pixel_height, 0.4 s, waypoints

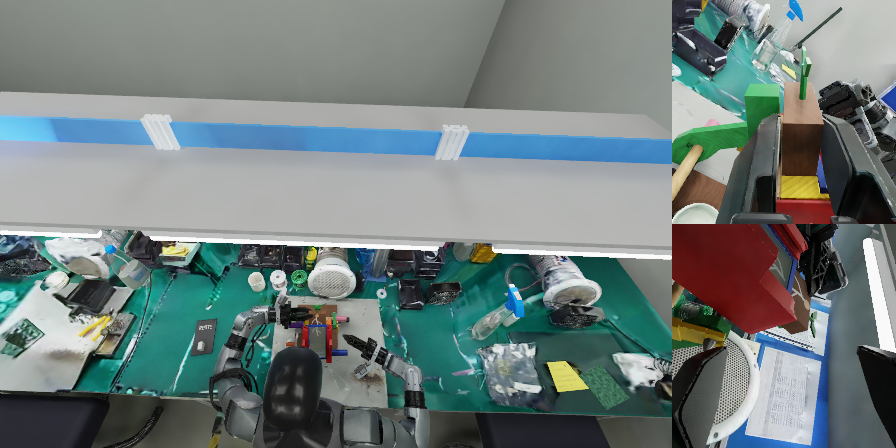R 56 901 284, -88 1 48, -15 -95 -26, 71. L -69 885 352, 100 -1 3, 2 -60 -80, 21. Camera 1090, 2 76 64, 100 -2 0

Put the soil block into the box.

R347337189500500500501 L310317195498501502479
